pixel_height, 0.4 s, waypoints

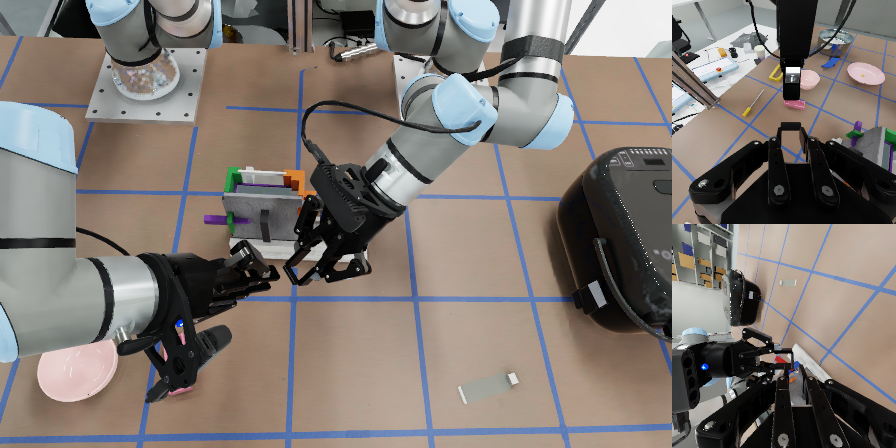R -57 535 204, 60 70 37, -60 71 -37, 19. L -13 575 233, -60 71 -37, -53 0 85, 31. Camera 823, 6 88 47, 100 -7 0

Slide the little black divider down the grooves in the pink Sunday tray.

R285276260499499501501 L301271250500500501469
